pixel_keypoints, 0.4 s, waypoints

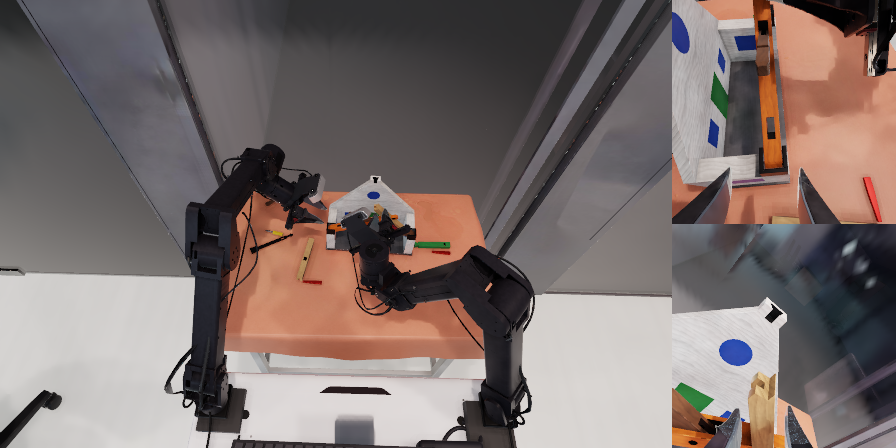R 112 -17 994, 17 -74 65, 74 -34 -58, 23. L -42 -24 1044, 77 45 45, -17 82 -54, 39. Camera 991, 0 -57 -82

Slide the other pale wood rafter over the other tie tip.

R538559483538503482550496486 L446462496475519501484495491
